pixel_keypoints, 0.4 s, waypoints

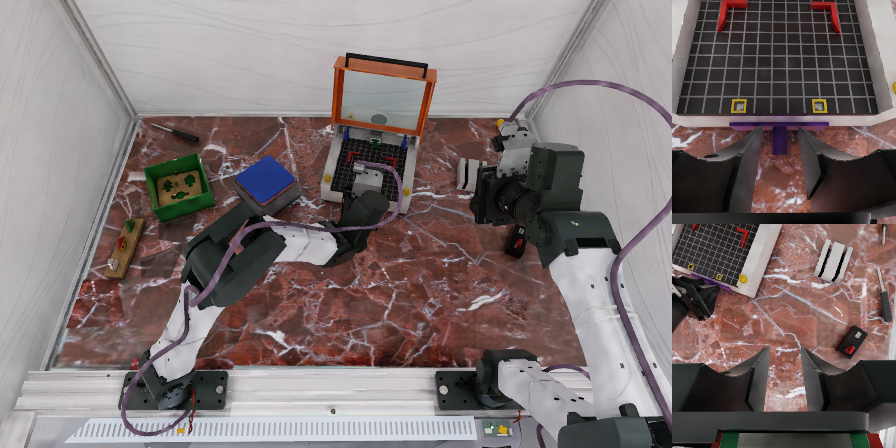R 276 -42 753, -14 -35 93, 98 -15 10, 33. L 66 -46 973, 19 -57 80, 98 18 -10, 36. Camera 857, 1 -51 -86

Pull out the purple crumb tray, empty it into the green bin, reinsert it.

R682500500632470500661464501 L517529470537487474512479475
